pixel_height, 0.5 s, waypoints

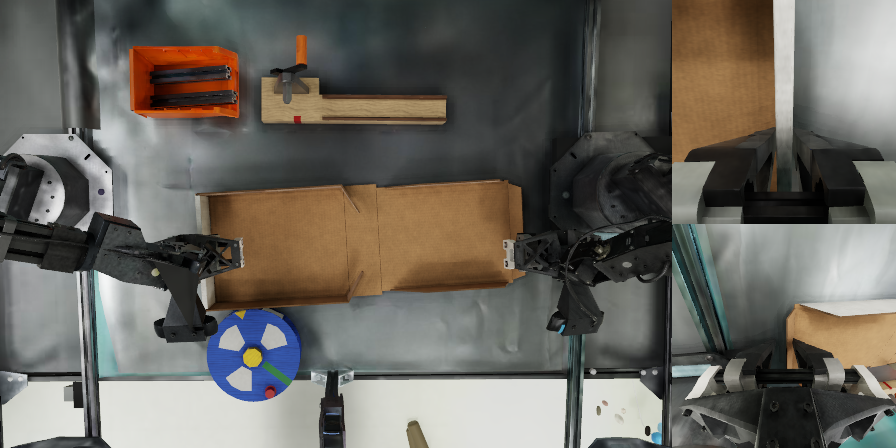R 338 847 -68, -18 98 0, -98 -18 -6, 29. L -210 836 -73, 0 100 0, -100 0 -6, 8. Camera 864, 1 100 -3, 100 -1 0

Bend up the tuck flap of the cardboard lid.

R519248018500500500492 L206251028500501500492
